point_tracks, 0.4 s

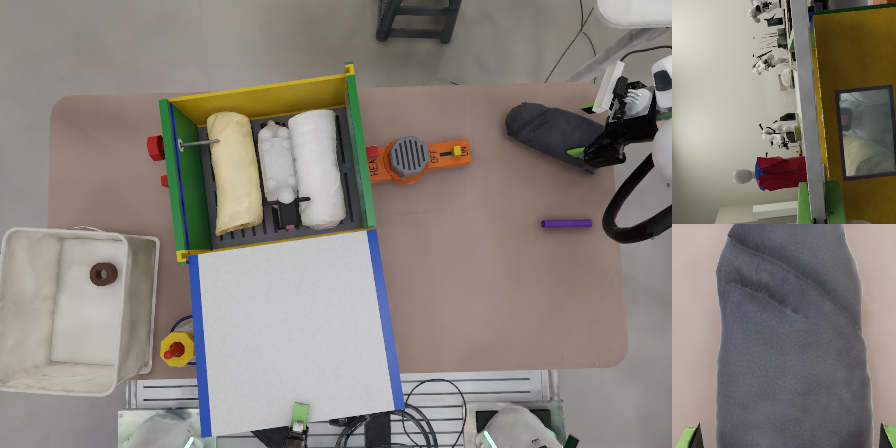R 468 -179 778, -32 -6 95, 35 -94 5, 87. L -53 285 618, 17 -97 17, 2 18 98, 7. Camera 845, -1 -6 -100
0: (642.6, 120.4, 0.665)
1: (569.5, 157.2, 0.775)
2: (587.0, 106.2, 0.781)
10: (287.1, 494.5, 0.597)
11: (302.7, 407.3, 0.631)
12: (300.9, 412.1, 0.605)

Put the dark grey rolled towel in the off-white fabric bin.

0: (618.1, 124.2, 0.705)
1: (555.4, 149.3, 0.818)
2: (566.2, 119.0, 0.821)
10: (285.7, 491.3, 0.607)
11: (301.3, 406.2, 0.637)
12: (299.9, 409.7, 0.617)
